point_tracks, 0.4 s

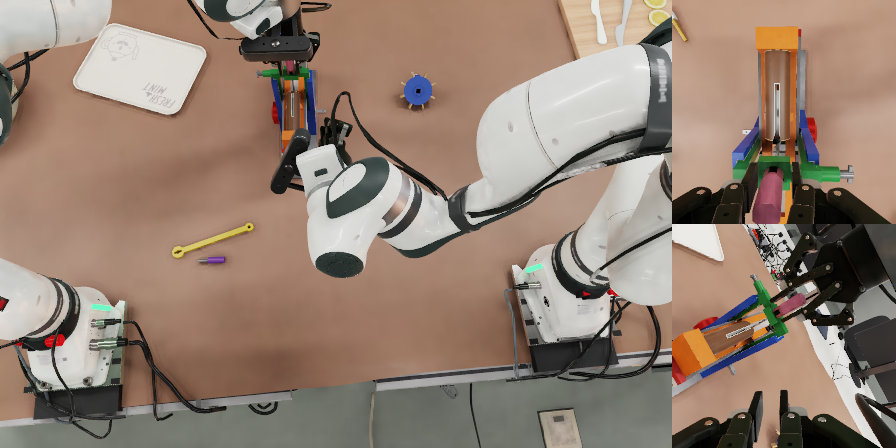R -15 -186 943, -7 -70 71, 43 -66 -61, 19. L -97 -324 1016, 2 34 94, -100 3 1, 32. Camera 1088, -1 -33 -94
0: (331.8, 166.1, 0.858)
1: (323.9, 135.4, 0.955)
2: (332.3, 119.7, 0.931)
10: (282.1, 26.4, 0.903)
11: (276.8, 68.5, 1.016)
12: (301.9, 67.6, 1.016)

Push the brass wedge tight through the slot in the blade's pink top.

0: (331.8, 166.1, 0.858)
1: (323.9, 135.3, 0.955)
2: (332.2, 119.9, 0.931)
10: (283.0, 23.9, 0.902)
11: (277.4, 65.2, 1.015)
12: (302.5, 64.5, 1.015)
